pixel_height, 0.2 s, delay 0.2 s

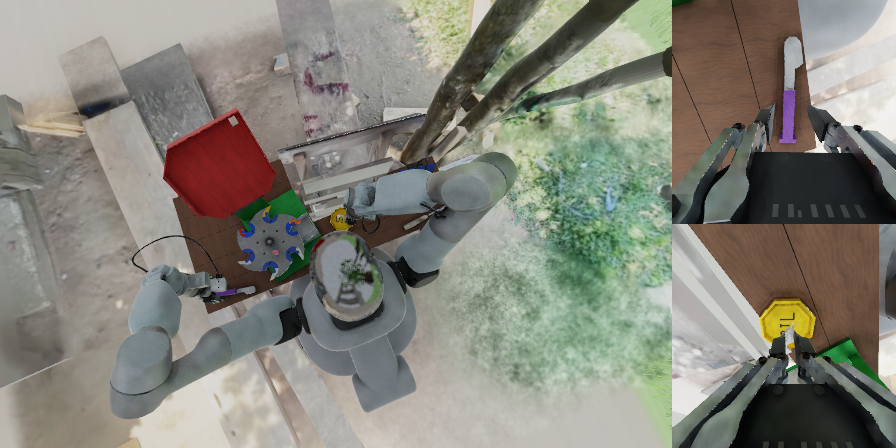R 45 1135 234, -16 99 2, -14 0 -99, 11. L -416 1146 -51, 26 96 -13, 16 -17 -97, 44. Camera 1626, 0 98 18, 100 0 0

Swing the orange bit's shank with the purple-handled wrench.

R347218490500500500489 L229291463500501500494
